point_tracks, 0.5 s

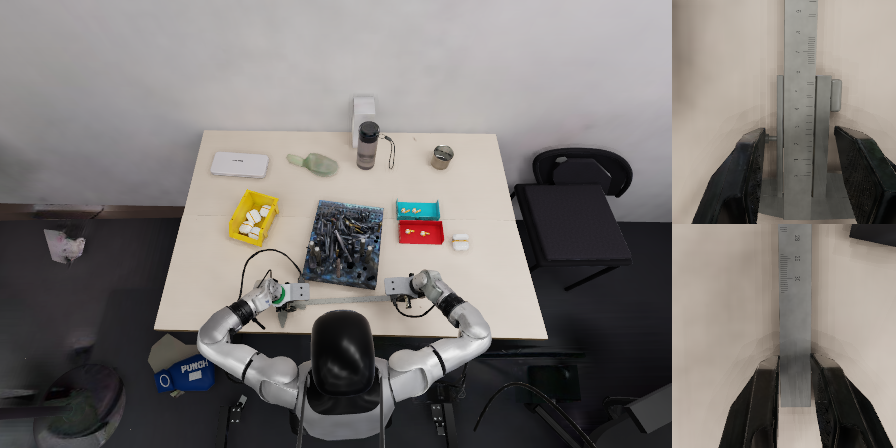R 191 229 1073, -39 44 81, -4 -88 47, 17. L -130 247 1068, 37 41 84, 6 89 -46, 38. Camera 1076, -1 -45 -89
0: (419.1, 285.3, 0.976)
1: (397.4, 302.5, 1.064)
2: (395.9, 291.0, 1.081)
10: (274.9, 293.6, 0.968)
11: (294.7, 312.0, 1.055)
12: (294.6, 293.5, 1.082)

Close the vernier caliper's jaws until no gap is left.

0: (418.8, 285.3, 0.975)
1: (397.4, 304.4, 1.060)
2: (395.4, 289.0, 1.083)
10: (275.3, 293.3, 0.963)
11: (295.5, 311.8, 1.049)
12: (295.7, 293.3, 1.075)
